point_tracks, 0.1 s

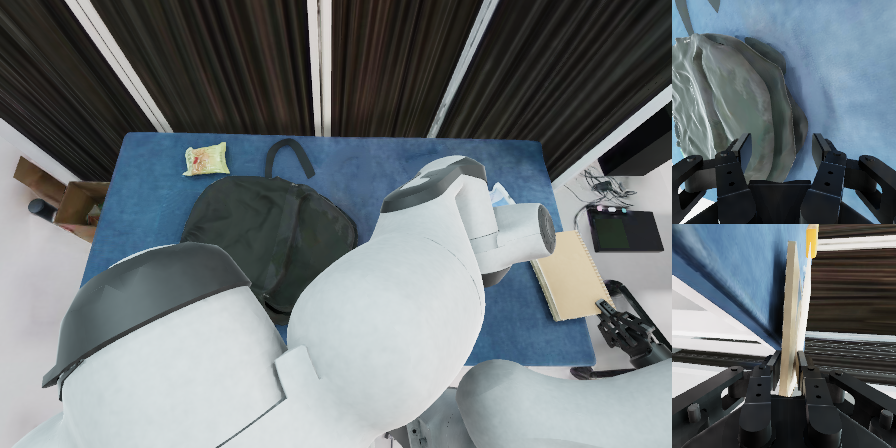R 609 195 824, -48 -73 48, -6 -52 -85, 15. L 102 57 758, -57 15 81, 76 47 45, 54. Camera 844, 2 -37 -93
0: (649.8, 357.0, 0.766)
1: (598.3, 311.6, 0.838)
2: (606.9, 306.9, 0.809)
10: (429.1, 244.9, 0.661)
11: (396.6, 258.5, 0.775)
12: (372.1, 243.3, 0.741)

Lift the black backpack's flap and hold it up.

0: (654.6, 356.8, 0.750)
1: (603.4, 309.5, 0.815)
2: (608.7, 306.7, 0.798)
10: (415.5, 244.3, 0.667)
11: (382.1, 257.5, 0.778)
12: (357.6, 245.2, 0.739)
